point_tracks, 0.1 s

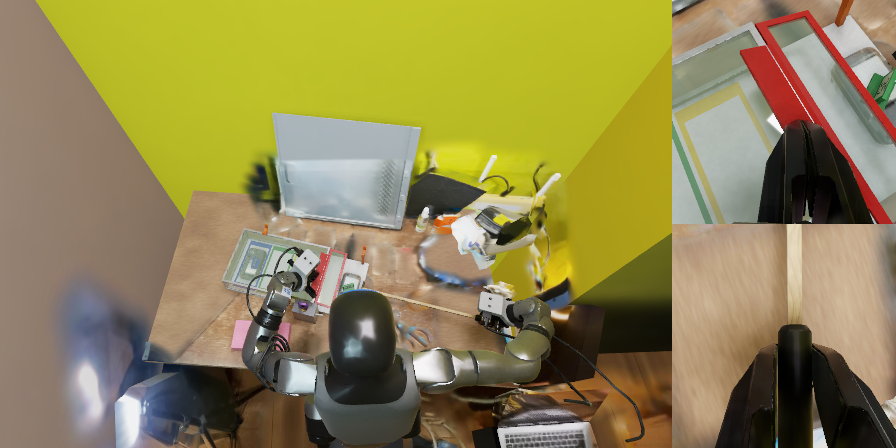R 399 260 1101, -45 32 83, 29 -83 48, 18. L -56 144 1160, 52 -7 85, 71 59 -38, 0. Camera 1156, -2 -50 -87
0: (518.5, 312.9, 1.001)
1: (481.2, 325.6, 1.092)
2: (482.9, 312.5, 1.110)
10: (291.1, 282.0, 1.057)
11: (319.0, 276.1, 1.156)
12: (314.2, 271.6, 1.164)

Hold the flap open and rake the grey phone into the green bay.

0: (518.4, 312.8, 1.001)
1: (481.6, 322.2, 1.096)
2: (482.4, 315.4, 1.106)
10: (290.5, 283.3, 1.063)
11: (317.8, 277.9, 1.163)
12: (313.1, 273.4, 1.170)
